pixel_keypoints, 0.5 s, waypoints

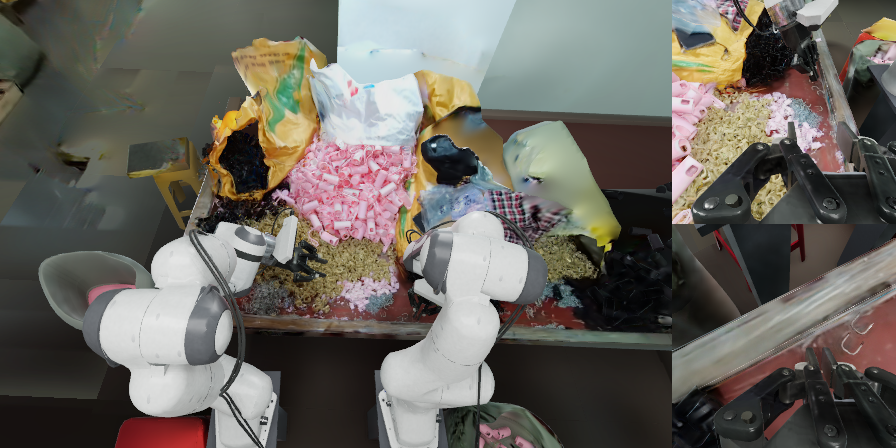R 285 319 1257, -27 82 50, -86 -44 26, 11. L -40 139 1130, 85 33 41, -7 84 -54, 43. Camera 1241, 2 -54 -84

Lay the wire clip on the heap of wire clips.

R594599501584639502579635500 L472559512504587514505564509
